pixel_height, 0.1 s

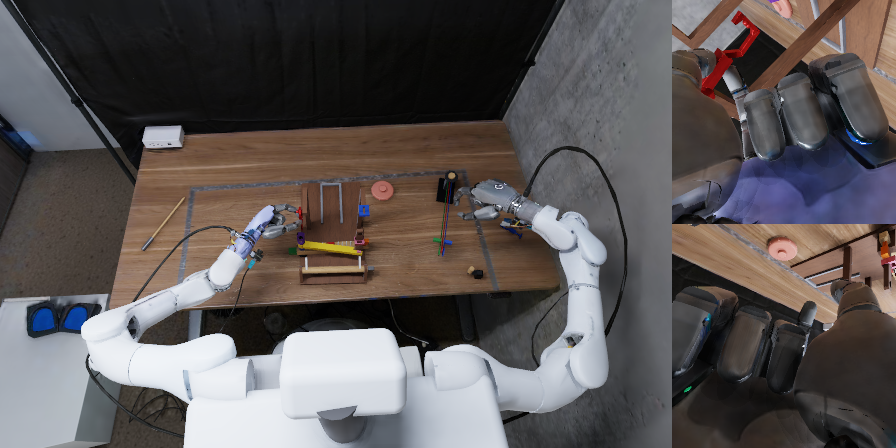R 359 1030 621, -39 91 14, 24 25 -94, 21, tips -59 -150 235, -56 -178 235, -27 -148 136, -6 -149 133, 15 -156 127. L -102 1093 623, 96 26 9, -14 19 97, 8, tips -49 164 224, -50 180 226, -23 156 128, -5 159 123, 14 165 116. Camera 1304, 0 87 48, 100 0 0

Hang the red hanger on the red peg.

R458209274500500500502t500500500i500501500m500500500 L301217209517500500492t500500500i500500500r500500500
